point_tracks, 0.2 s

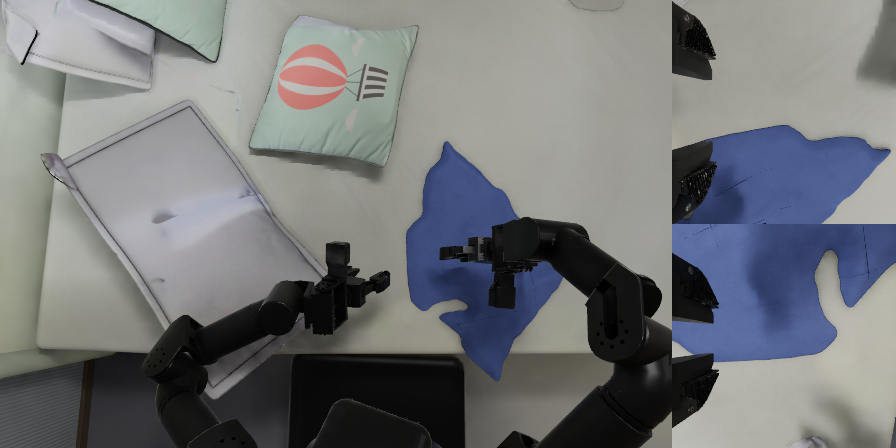R 290 80 1188, -35 15 92, -94 -10 -34, 28. L 83 119 1183, 43 -23 87, 90 8 -43, 57. Camera 1337, -8 -16 -98
0: (482.6, 251.2, 1.077)
1: (460.3, 256.7, 1.196)
2: (443.9, 255.2, 1.180)
10: (349.7, 288.5, 1.079)
11: (384.1, 273.9, 1.167)
12: (355.3, 270.0, 1.200)

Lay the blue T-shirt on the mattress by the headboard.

0: (498.7, 249.2, 1.063)
1: (474.9, 254.2, 1.183)
2: (458.3, 252.2, 1.167)
10: (365.4, 286.1, 1.089)
11: (397.2, 271.6, 1.179)
12: (367.7, 268.3, 1.211)
